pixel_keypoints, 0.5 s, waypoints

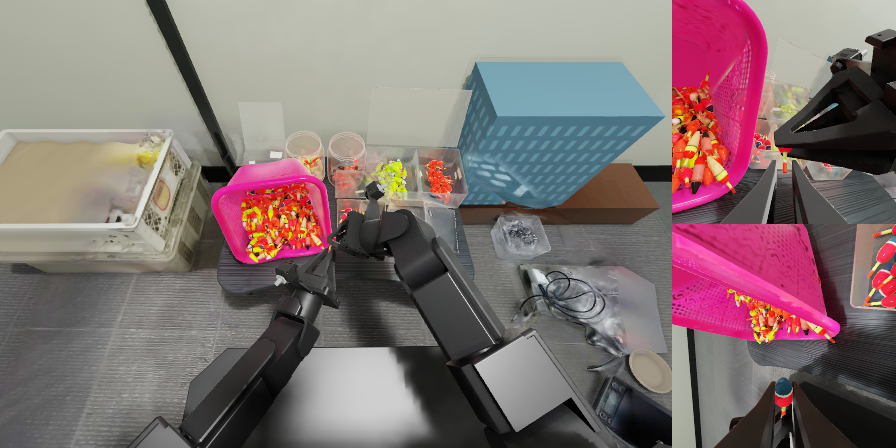R -4 32 593, -70 11 70, 69 33 64, 12. L -15 61 592, 38 -79 47, 86 11 -50, 12. Base. Camera 656, 0 -50 -87

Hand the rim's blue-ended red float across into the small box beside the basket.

R549509505500510527511515517 L451655462484568482468564481 B500500500
